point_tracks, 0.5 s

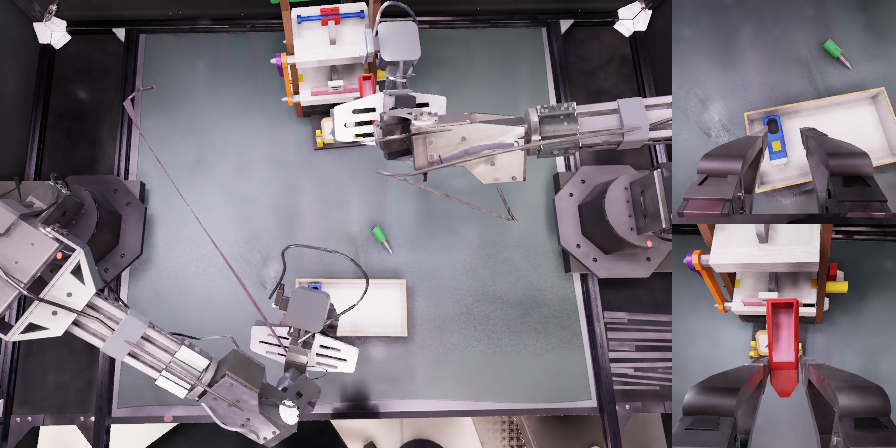R 50 -170 654, -21 -41 89, 98 -14 16, 22. L -30 129 692, 15 -43 89, 98 19 -7, 27. Camera 802, 0 -21 -98
0: (395.8, 126.5, 0.547)
1: (355.8, 110.9, 0.650)
2: (382.7, 108.3, 0.657)
10: (299.5, 359.6, 0.585)
11: (331.2, 309.1, 0.690)
12: (302.4, 302.9, 0.693)

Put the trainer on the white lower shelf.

0: (369.0, 59.7, 0.571)
1: (352.8, 53.3, 0.679)
2: (365.7, 52.1, 0.679)
10: (308.2, 368.4, 0.597)
11: (327.8, 316.4, 0.707)
12: (298.5, 315.9, 0.707)
